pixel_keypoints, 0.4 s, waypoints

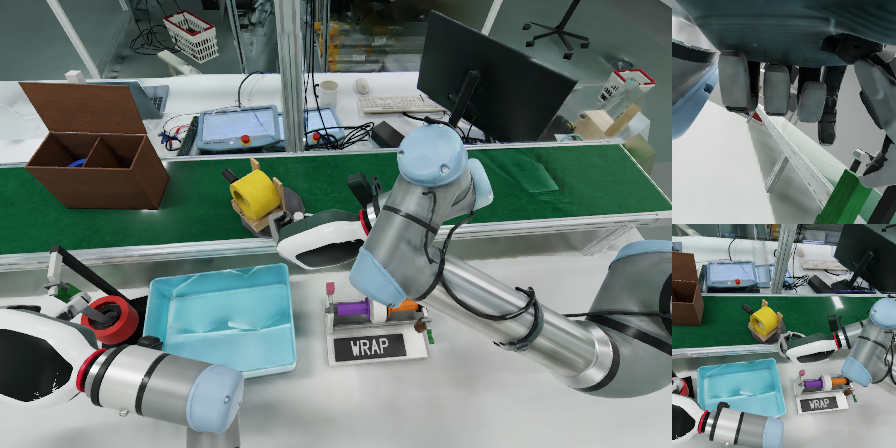R -85 -1 674, -40 -29 87, -89 35 -29, 39, tips 30 84 193, 32 140 196, 32 113 125, 3 132 142, -23 143 118. L -470 140 539, -40 -38 83, -91 28 -30, 42, tips -21 89 196, -24 145 201, -19 114 125, -3 124 104, 16 127 84. Camera 818, 6 -56 -83

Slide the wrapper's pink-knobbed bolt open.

R485535460479495468449511465t500501500i500500500m500500500 L192704500197636498244614501t500500500i500499500
